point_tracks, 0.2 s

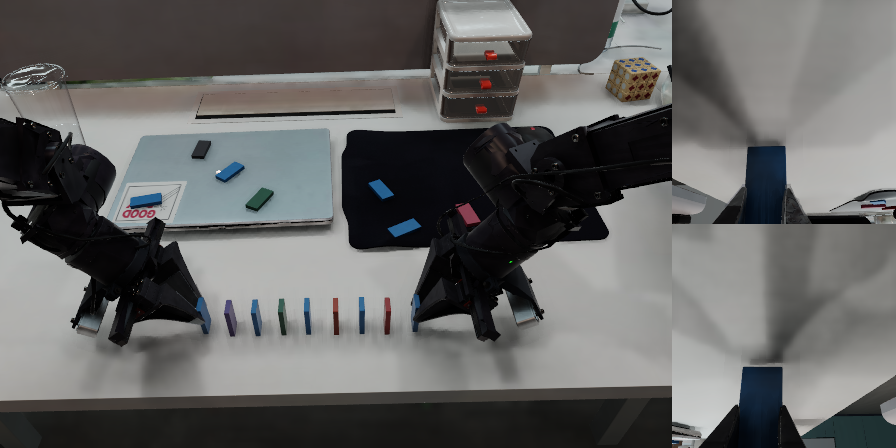R 98 95 608, -56 62 54, 1 66 -75, 20. L -164 98 613, 62 58 54, -1 -68 74, 19. Camera 520, -3 -74 -68
0: (498.6, 243.9, 0.542)
1: (419.8, 293.8, 0.622)
2: (424.3, 320.9, 0.593)
10: (105.4, 251.8, 0.548)
11: (197.0, 295.5, 0.627)
12: (190.6, 322.7, 0.598)

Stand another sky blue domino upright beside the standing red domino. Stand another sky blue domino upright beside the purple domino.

0: (495.9, 245.9, 0.544)
1: (418.9, 301.5, 0.617)
2: (421.1, 315.2, 0.603)
10: (107.6, 253.8, 0.549)
11: (197.2, 304.4, 0.620)
12: (194.0, 318.1, 0.605)
